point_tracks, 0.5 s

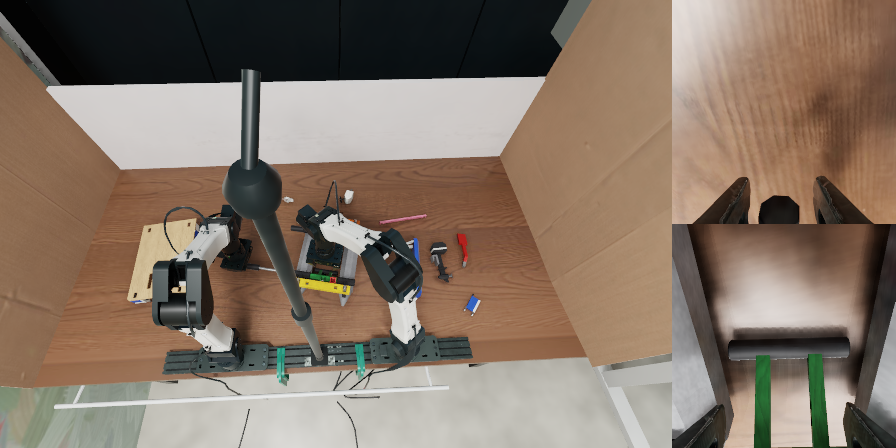R -36 132 1017, -3 58 81, 98 17 -8, 59. L -300 132 1021, 1 50 87, 16 -86 49, 34. Camera 1010, 0 -52 -86
0: (325.1, 245.4, 0.920)
1: (312.9, 262.7, 1.020)
2: (336.8, 267.1, 1.014)
10: (232.9, 248.7, 0.917)
11: (246.2, 257.1, 1.034)
12: (241.1, 272.3, 1.008)

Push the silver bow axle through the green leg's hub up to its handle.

0: (339.3, 242.8, 0.893)
1: (334.2, 260.0, 0.996)
2: (342.0, 263.6, 0.990)
10: (226.1, 249.6, 0.918)
11: (241.0, 262.7, 1.026)
12: (236.9, 267.9, 1.018)
